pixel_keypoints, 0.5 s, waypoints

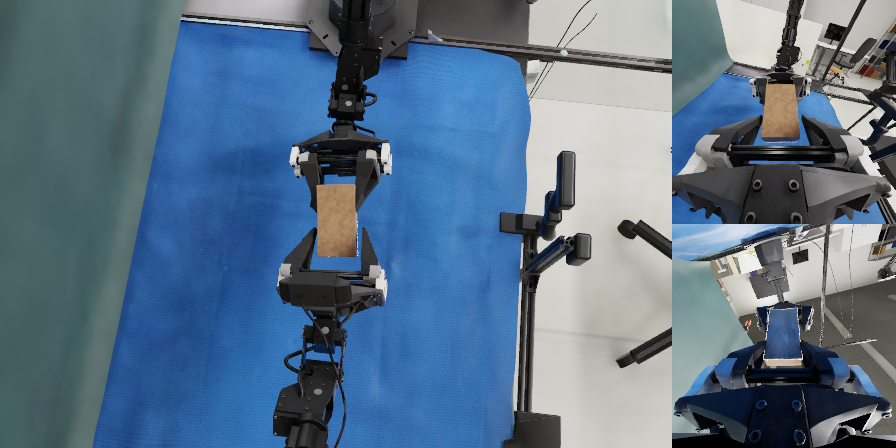R 2 -30 1020, -8 89 -44, 98 -1 -21, 46. L 3 21 1009, 11 -86 50, 98 1 -20, 69. Camera 1166, 0 -28 -96

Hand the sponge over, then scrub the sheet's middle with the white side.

R507369500495471496508470505 L492633495517518497484518489
